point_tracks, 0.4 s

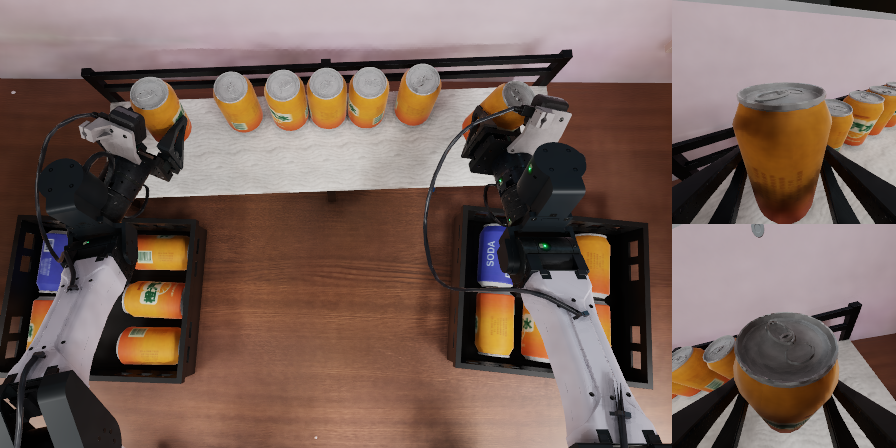R 245 -161 665, -4 -84 54, 97 10 22, 65. L -270 -170 682, 38 -87 30, 92 38 -7, 66. Camera 849, -1 -19 -98
0: (518.4, 180.2, 0.600)
1: (472.4, 113.5, 0.656)
2: (522.6, 121.8, 0.674)
10: (121.8, 179.7, 0.646)
11: (187.5, 124.7, 0.679)
12: (137.9, 104.5, 0.685)

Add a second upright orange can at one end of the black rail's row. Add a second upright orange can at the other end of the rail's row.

0: (493.7, 149.9, 0.638)
1: (459.3, 88.1, 0.688)
2: (487.6, 84.9, 0.689)
10: (148.5, 165.9, 0.689)
11: (196.5, 105.9, 0.704)
12: (172.4, 95.2, 0.708)
